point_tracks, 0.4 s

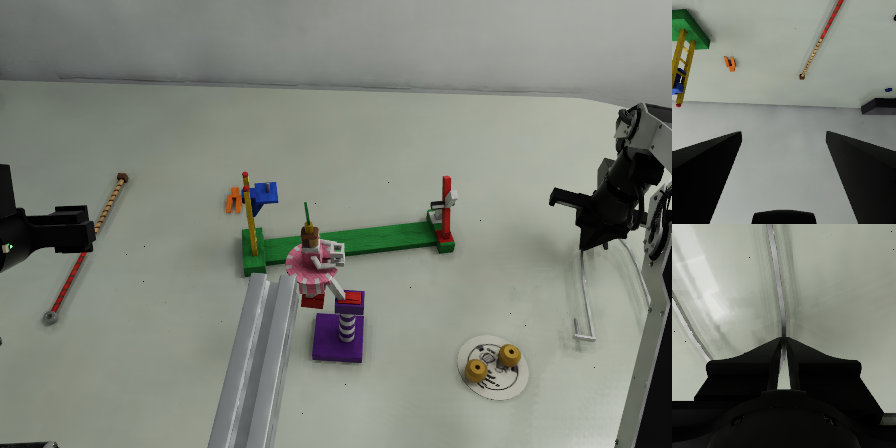R 404 32 864, -6 63 77, -94 -29 17, 4. L -330 -5 608, -4 -22 97, -100 4 -3, 75. Camera 708, 0 -67 -75
0: (619.3, 193.5, 0.771)
1: (592.4, 245.9, 0.862)
2: (577.2, 241.5, 0.866)
10: (-16.9, 246.9, 0.491)
11: (4.5, 221.3, 0.606)
12: (89.0, 217.6, 0.609)

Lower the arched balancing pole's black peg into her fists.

0: (623.5, 190.2, 0.693)
1: (576.9, 230.6, 0.800)
2: (564.5, 226.8, 0.799)
10: (-16.8, 246.9, 0.491)
11: (4.1, 221.3, 0.607)
12: (89.8, 217.7, 0.609)
